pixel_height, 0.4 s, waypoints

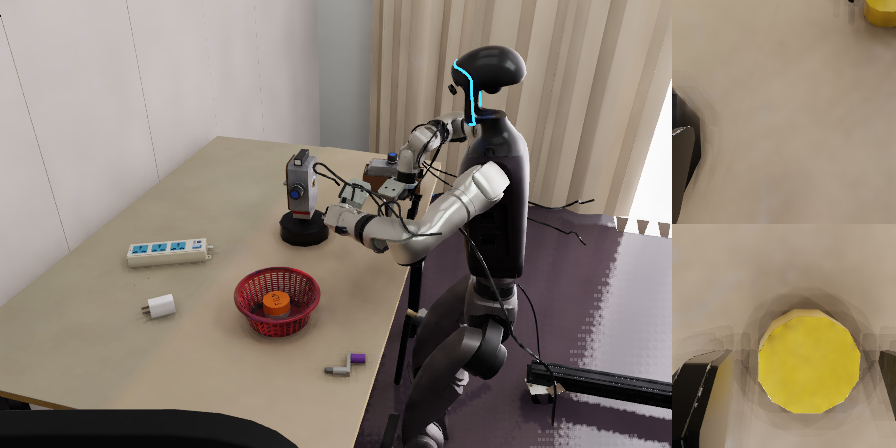R 158 732 1250, -13 97 -20, -81 1 58, 54. L 42 659 1128, 22 51 83, 91 20 -36, 81. Camera 756, 0 51 86, 100 0 0

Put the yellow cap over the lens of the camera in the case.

R398223016500500500499 L355220097500500500501
